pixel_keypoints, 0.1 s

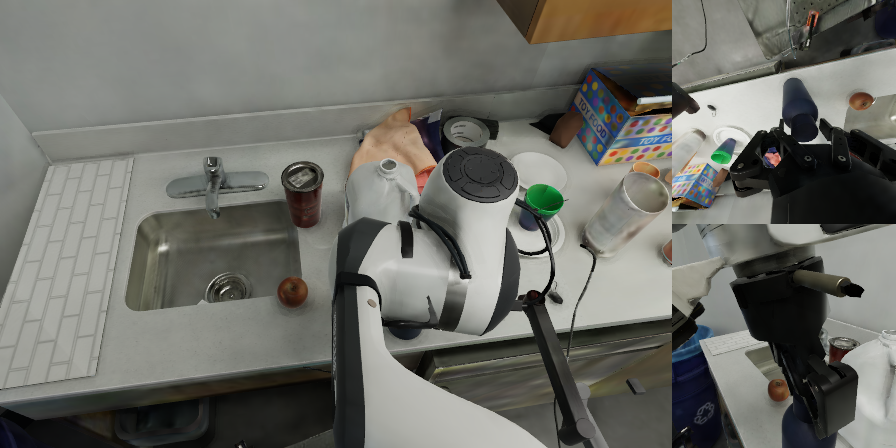R 140 84 711, 2 38 92, -100 -5 4, 65. Camera 824, 0 -59 -80

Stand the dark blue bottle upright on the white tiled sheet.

R598537498609575498560570498
